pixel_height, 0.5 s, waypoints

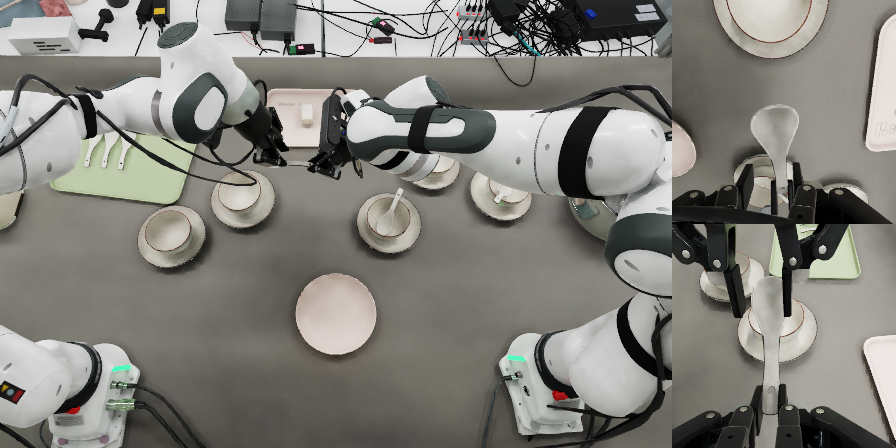R -27 822 496, -64 77 2, 5 1 100, 16. L -98 780 496, 36 93 -2, 8 -1 100, 36. Camera 1039, 3 92 39, 100 -3 0

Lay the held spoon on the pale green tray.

R314166216501501497484 L287151262498497499499
